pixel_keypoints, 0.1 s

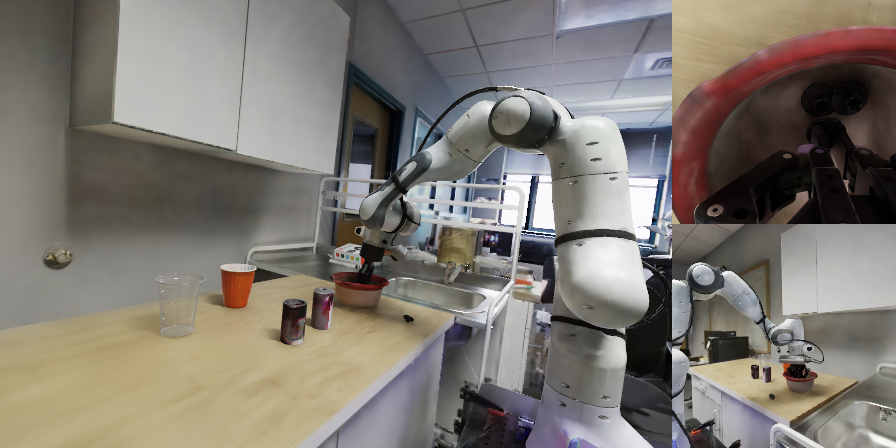R 79 219 1041, -26 96 12, -30 3 -95, 12. Camera 464, 9 -99 -6

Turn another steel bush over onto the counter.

R542519466534571473532575484
